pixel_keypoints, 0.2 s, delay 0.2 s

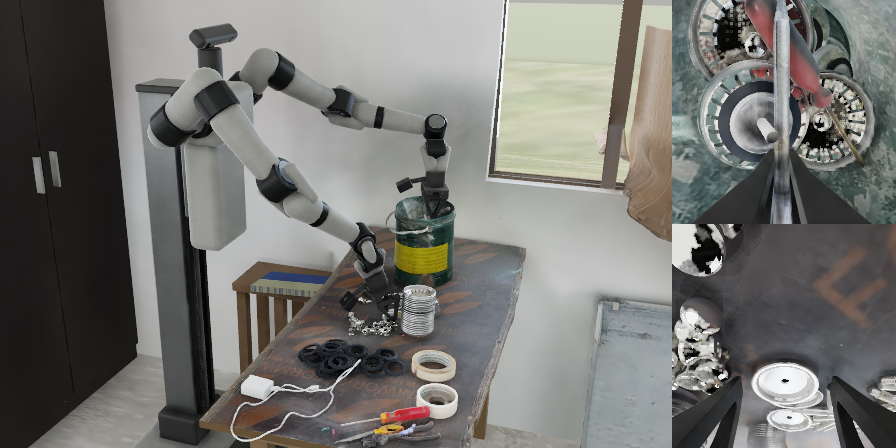R 140 235 2003, 35 83 43, -34 -32 89, 55. L 280 -26 2177, -1 94 34, -3 -34 94, 9. Camera 924, 0 -94 -34

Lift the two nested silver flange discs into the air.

R538579501556639506548626496 L599427500596483502597490497
